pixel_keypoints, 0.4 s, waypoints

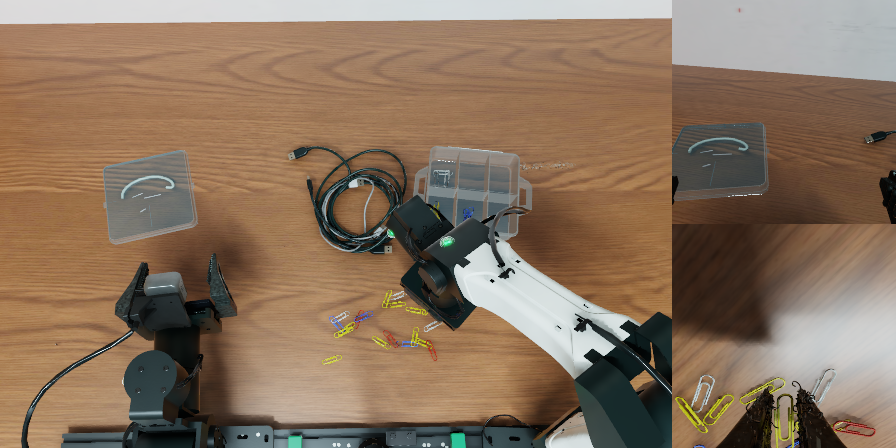R 150 118 858, 4 35 94, 73 63 -26, 7. L -213 59 763, -10 -88 46, 99 -12 -2, 86. Camera 897, -3 -34 -94

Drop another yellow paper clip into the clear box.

R618456495600498494611506498 L342694500383557500307572500
